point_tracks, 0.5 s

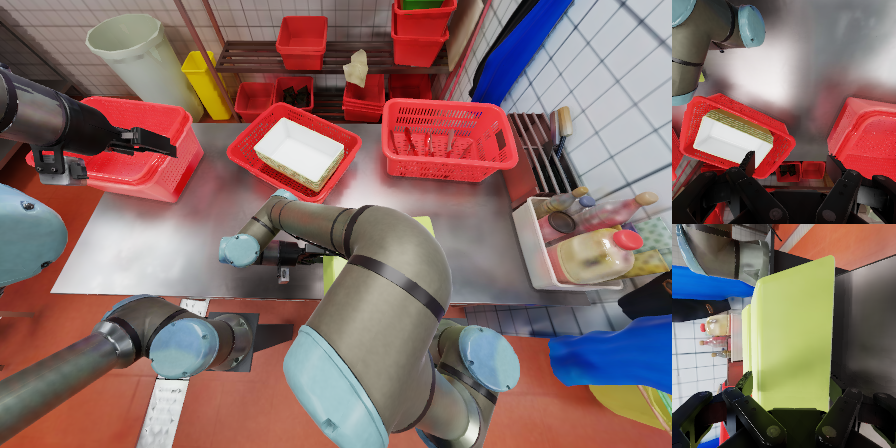R -17 107 715, 92 12 37, -39 40 83, 88. L -380 -151 455, 3 -6 100, -100 -4 3, 87. Camera 753, -1 -41 -91
0: (294.4, 254.1, 0.670)
1: (337.2, 251.8, 0.670)
2: (325.0, 260.9, 0.759)
10: (86.1, 130.5, 0.335)
11: (128.9, 150.9, 0.456)
12: (178.8, 152.1, 0.453)

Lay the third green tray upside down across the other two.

0: (288.1, 254.8, 0.671)
1: (330.8, 252.5, 0.671)
2: (319.4, 261.6, 0.760)
